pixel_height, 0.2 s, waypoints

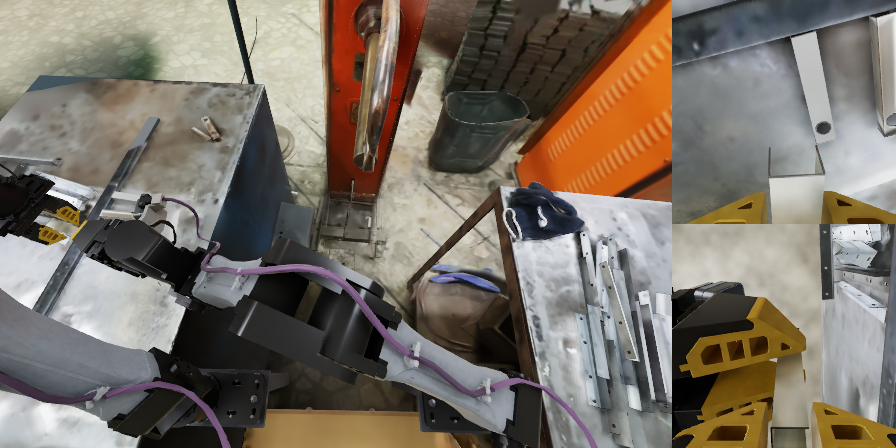R -424 431 198, -94 4 33, 3 100 -3, 15. L -477 432 215, 6 100 0, 35 -2 94, 18. Camera 539, -1 89 45, 100 1 0

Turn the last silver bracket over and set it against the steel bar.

R092237107500500500525 L064227108500500501494
